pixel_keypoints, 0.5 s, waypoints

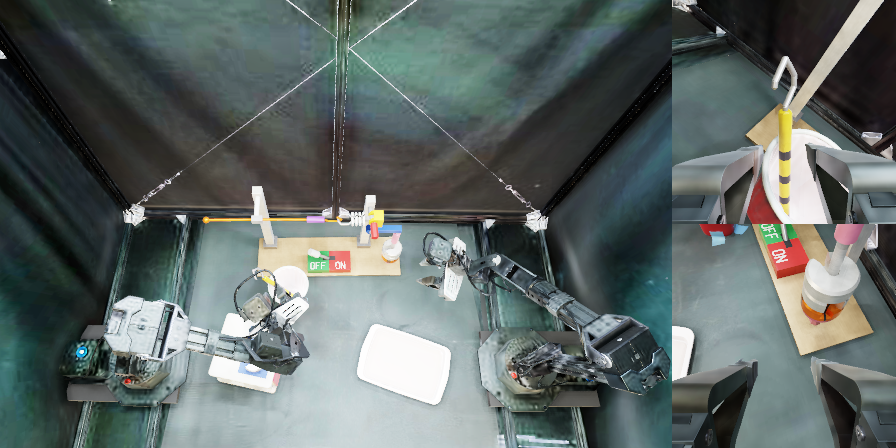R 218 123 1194, -67 13 73, 29 -86 43, 40. L -156 166 1152, -29 -58 76, 78 -60 -16, 32. Camera 1242, 2 -45 -89

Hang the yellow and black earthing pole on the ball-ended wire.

R626567500583586501588558499 L445644516442583515428598514
